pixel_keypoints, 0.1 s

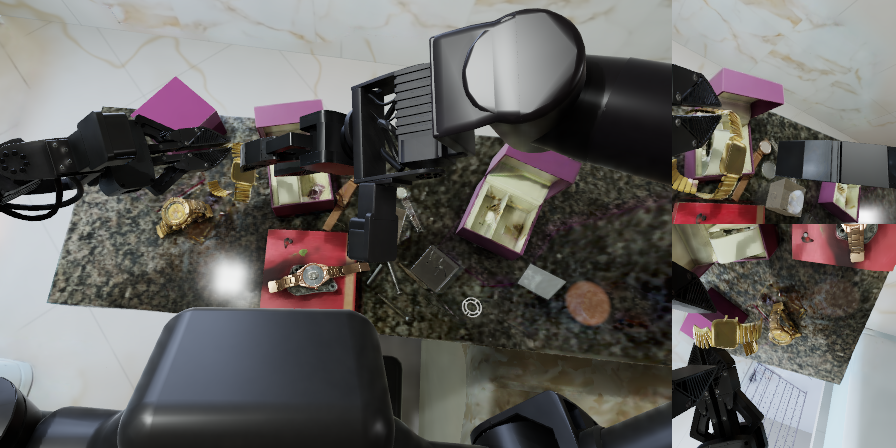R -96 -78 563, -72 5 69, -69 -4 -72, 49. L -166 -109 611, 68 -23 70, 24 97 8, 7. Camera 761, -1 -29 -96

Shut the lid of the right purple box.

R492388501449416504404405498 L250426553328432574325413578
